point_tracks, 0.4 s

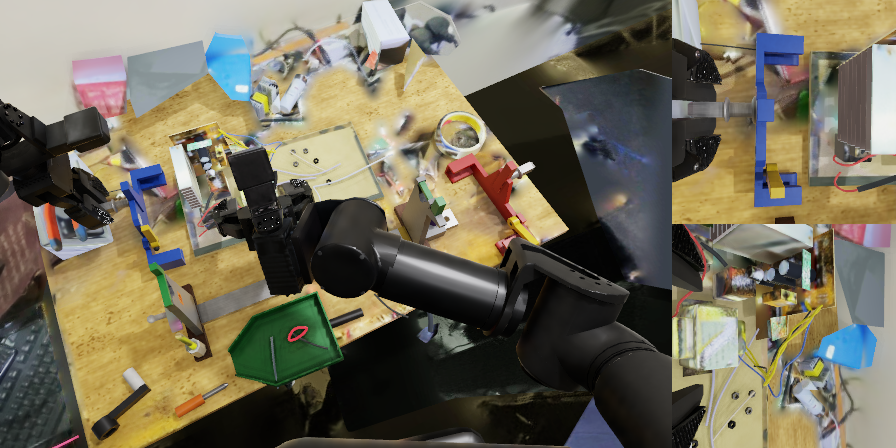R -132 -56 830, -25 -40 88, 94 -30 13, 80. L -390 -26 813, 18 34 92, 33 86 -38, 14. Camera 823, 0 -41 -91
0: (267.9, 218.6, 0.724)
1: (230.2, 199.7, 0.823)
2: (287.0, 182.6, 0.836)
10: (50.9, 177.6, 0.702)
11: (104.3, 217.1, 0.806)
12: (101.3, 199.8, 0.819)

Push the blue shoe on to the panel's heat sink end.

0: (264.3, 207.9, 0.764)
1: (228.8, 191.1, 0.863)
2: (282.9, 175.0, 0.876)
10: (50.7, 177.0, 0.701)
11: (103.6, 212.9, 0.808)
12: (101.9, 202.8, 0.816)
